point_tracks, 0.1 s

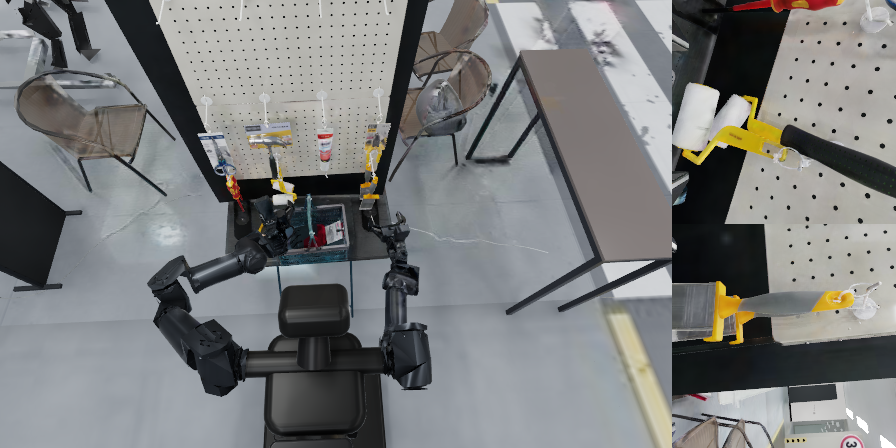R 188 -47 1481, -24 -86 45, 96 -16 22, 107. L -215 -63 1355, -12 -57 81, 94 -32 -8, 85. Camera 1505, 1 -46 -89
0: (392.4, 238.5, 1.427)
1: (368.1, 214.6, 1.468)
2: (397.7, 209.8, 1.495)
10: (277.0, 225.3, 1.257)
11: (290.7, 202.0, 1.350)
12: (264.0, 211.3, 1.359)

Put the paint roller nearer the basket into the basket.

10: (279.6, 218.3, 1.260)
11: (295.0, 196.1, 1.353)
12: (266.1, 199.5, 1.352)
